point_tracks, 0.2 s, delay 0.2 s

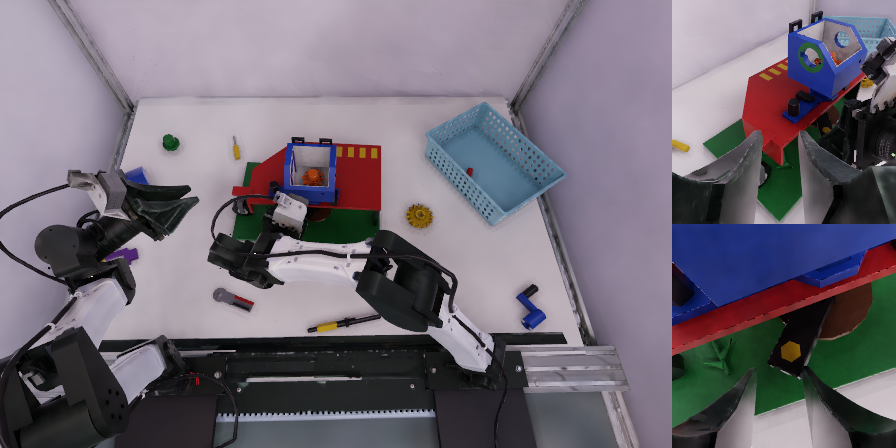R -104 2 852, 24 -63 74, 93 36 1, 33. L -274 -53 688, 76 -62 19, 64 68 -36, 24. Camera 837, 1 -47 -88
0: (270.6, 262.2, 0.764)
1: (279.0, 220.4, 0.852)
2: (301.0, 229.0, 0.852)
10: (129.1, 236.0, 0.665)
11: (192.0, 202.7, 0.680)
12: (179.9, 187.0, 0.696)

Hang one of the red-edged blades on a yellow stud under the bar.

0: (279.2, 266.7, 0.763)
1: (290.6, 224.3, 0.850)
2: (312.5, 232.1, 0.844)
10: (129.1, 236.0, 0.665)
11: (191.9, 202.5, 0.680)
12: (180.1, 187.1, 0.696)
